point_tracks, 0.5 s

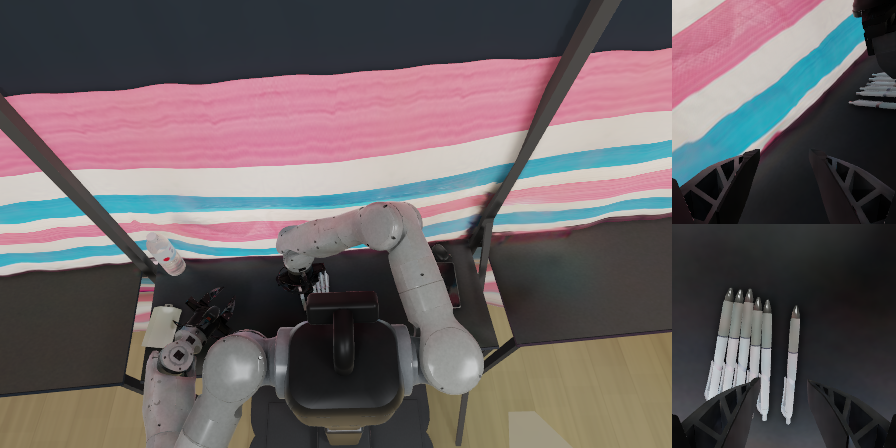R -102 193 1294, 4 55 83, -94 30 -16, 36. L -324 210 1211, 34 -52 78, 74 66 12, 39. Camera 1287, -2 -52 -85
0: (299.4, 267.7, 1.194)
1: (311.9, 282.5, 1.299)
2: (295.1, 288.2, 1.290)
10: (201.5, 324.5, 1.117)
11: (233.7, 301.8, 1.214)
12: (218.2, 289.0, 1.207)

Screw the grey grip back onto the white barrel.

0: (300.3, 265.5, 1.185)
1: (312.9, 280.6, 1.290)
2: (295.9, 286.3, 1.281)
10: (201.5, 324.5, 1.117)
11: (233.8, 301.9, 1.214)
12: (217.9, 288.8, 1.207)
